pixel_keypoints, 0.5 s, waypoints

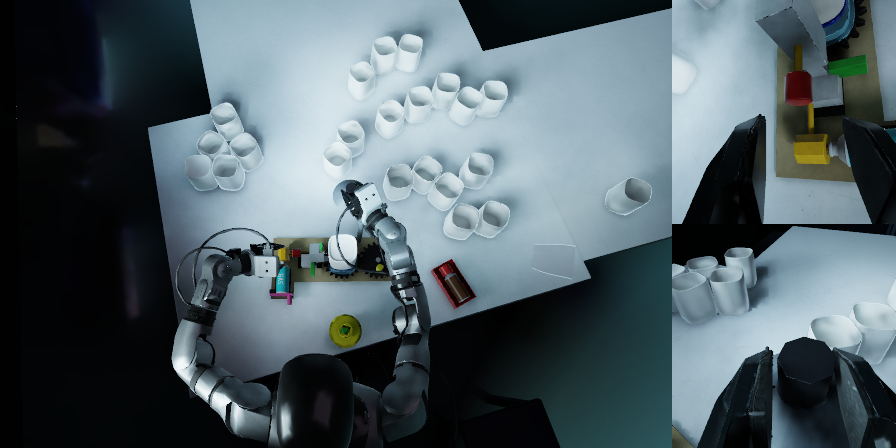R 34 -86 1033, -54 -66 52, 82 -54 18, 32. L -139 81 1052, 70 -10 71, 2 99 13, 42. Camera 1150, 0 -33 -94

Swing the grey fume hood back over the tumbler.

R536505495491480486502461489 L404560500445564500445532501
